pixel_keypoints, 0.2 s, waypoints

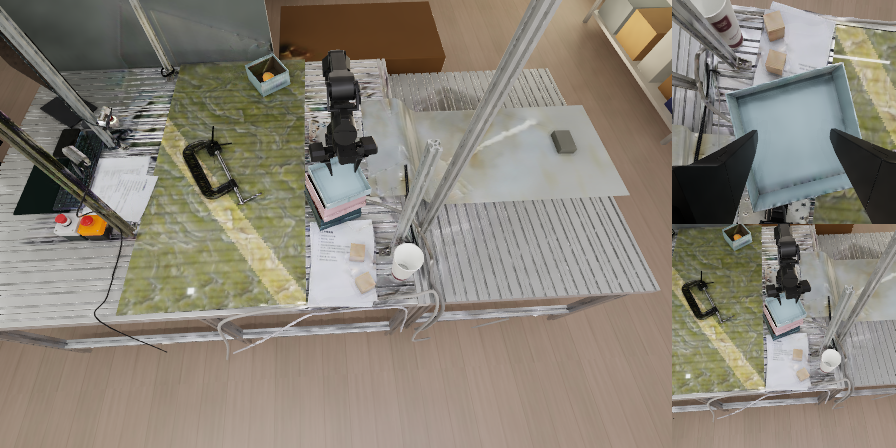R 21 -159 973, 3 71 70, -98 15 -10, 66. Camera 1084, 0 -45 -89

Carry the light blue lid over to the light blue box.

R516357506529408508506417505
